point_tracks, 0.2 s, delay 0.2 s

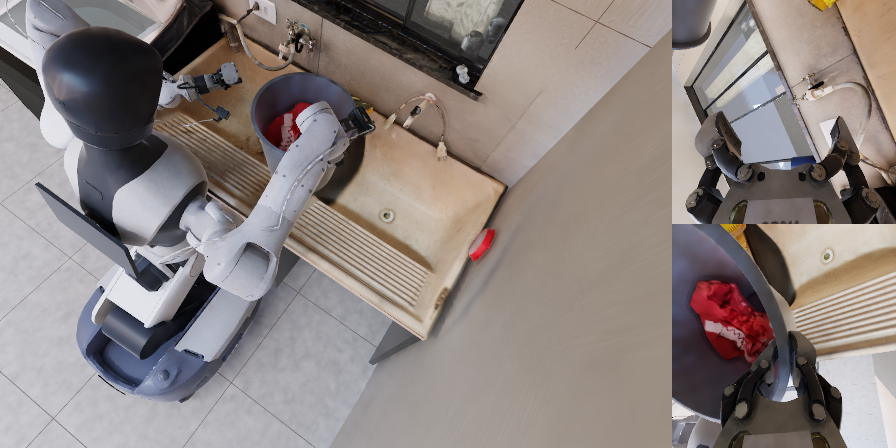R -4 -186 1010, 10 0 99, 53 85 -5, 8. L -299 -473 1196, 95 -27 12, -17 -16 97, 126. Camera 1353, 11 -44 -89
0: (329.1, 145.6, 0.890)
1: (331.6, 150.4, 1.010)
2: (337.2, 159.3, 1.009)
10: (204.6, 84.2, 1.182)
11: (243.7, 80.4, 1.267)
12: (240.3, 70.1, 1.125)

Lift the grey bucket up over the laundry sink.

0: (324.8, 143.7, 0.888)
1: (328.2, 150.2, 1.008)
2: (332.3, 156.4, 1.007)
10: (204.9, 85.3, 1.184)
11: (244.1, 81.2, 1.268)
12: (240.5, 72.1, 1.126)
